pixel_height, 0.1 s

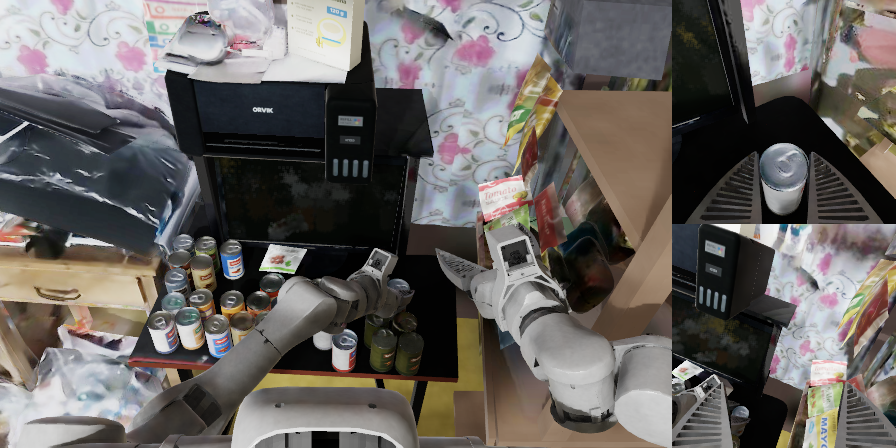R 236 604 614, -5 36 93, 94 -29 16, 119. L 157 951 819, 44 62 64, 82 0 -57, 54. Camera 1040, 1 68 73, 100 -2 0

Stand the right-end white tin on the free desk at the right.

L408278101501505499494
